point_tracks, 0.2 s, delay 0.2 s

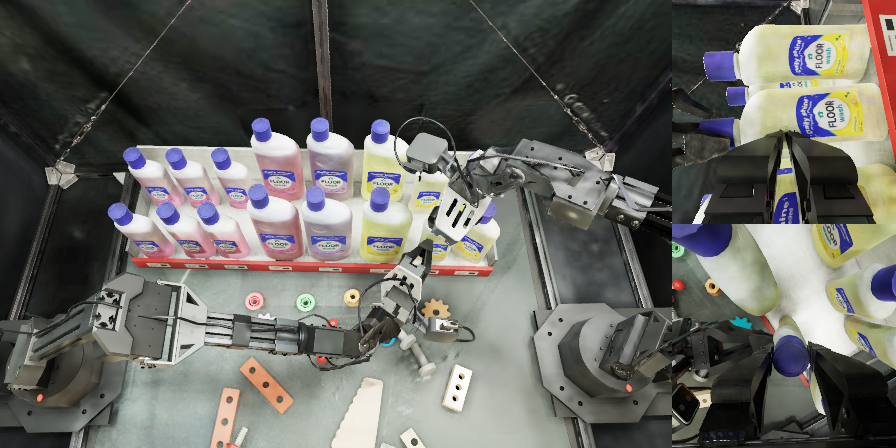R 170 -11 767, -27 26 93, 53 -76 37, 30. L 160 36 806, 60 -65 47, -8 53 84, 0. Camera 875, -2 -44 -90
0: (479.3, 194.0, 0.656)
1: (432.2, 229.3, 0.758)
2: (445.8, 206.2, 0.776)
10: (390.5, 295.1, 0.751)
11: (426.5, 247.8, 0.815)
12: (429.3, 242.1, 0.798)

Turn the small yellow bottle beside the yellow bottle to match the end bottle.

0: (479.1, 194.3, 0.656)
1: (436.2, 222.2, 0.763)
2: (441.7, 213.1, 0.771)
10: (387.9, 296.4, 0.751)
11: (422.7, 248.1, 0.817)
12: (425.4, 242.4, 0.800)
